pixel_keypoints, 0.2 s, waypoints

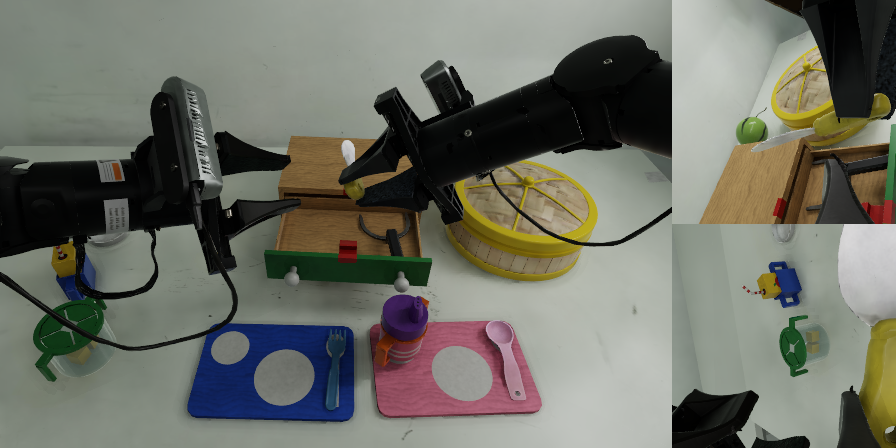R 25 -41 446, -80 26 53, 54 70 47, 26. L -52 -38 414, 84 -11 53, 24 95 -18, 36. Camera 520, 1 -74 -67

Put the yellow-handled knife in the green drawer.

R644401507516425495528472469 L322490574456515555447424532
